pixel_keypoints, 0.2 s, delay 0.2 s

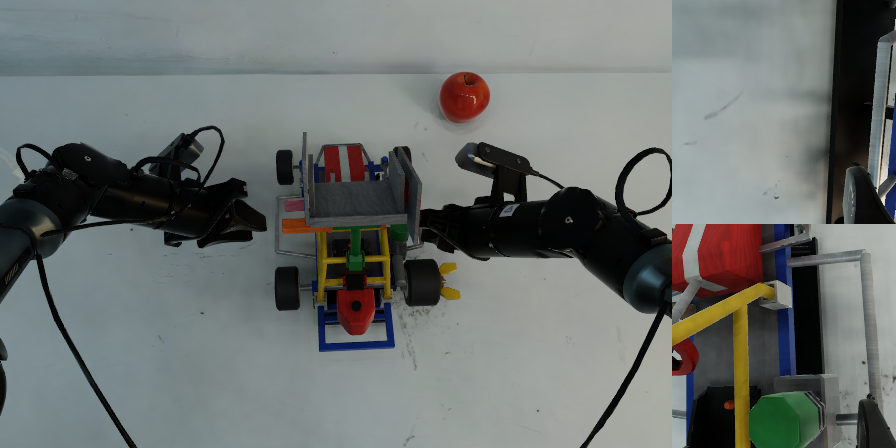R 129 12 689, -43 6 90, 89 22 41, 22. L -108 2 697, 69 20 70, 70 -42 -58, 22. Camera 684, 0 -53 -85

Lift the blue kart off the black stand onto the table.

R669508500586508499616521501 L334475499429498500410516496
